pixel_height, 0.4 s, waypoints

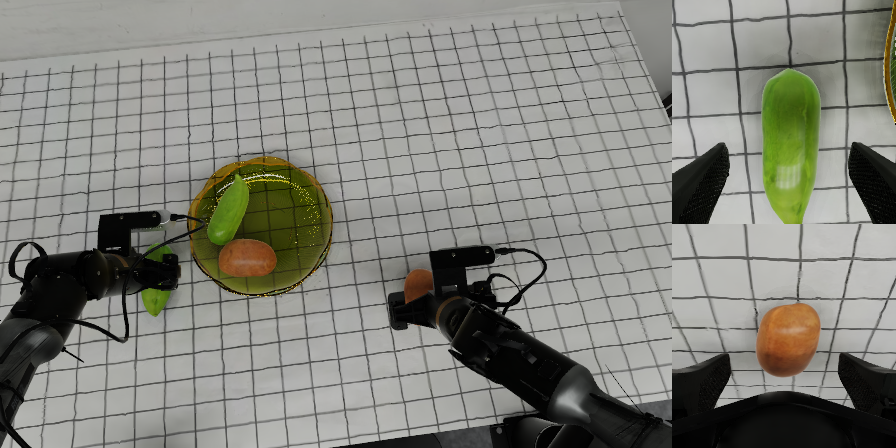R 153 679 113, -3 93 36, -99 2 -13, 99. L -304 696 154, -2 97 23, 100 0 6, 81. Camera 751, 0 95 32, 100 0 0

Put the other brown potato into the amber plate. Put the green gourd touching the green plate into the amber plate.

R424298033500500499497 L157276025500501500496
